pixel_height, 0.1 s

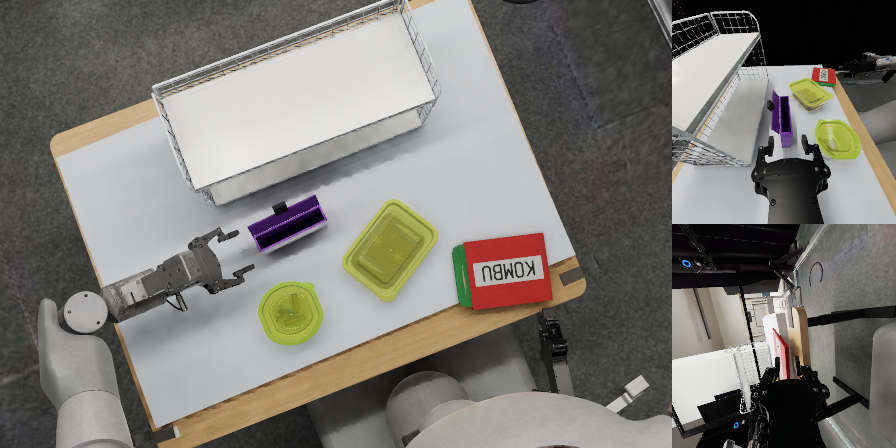R 361 1363 -55, -11 28 95, 2 96 -28, 27. L -155 1258 52, 80 47 38, 43 0 -90, 52. Camera 1378, 0 100 8, 100 0 0

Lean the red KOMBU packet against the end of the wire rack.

R547316014500500500501 L236253120500500500501
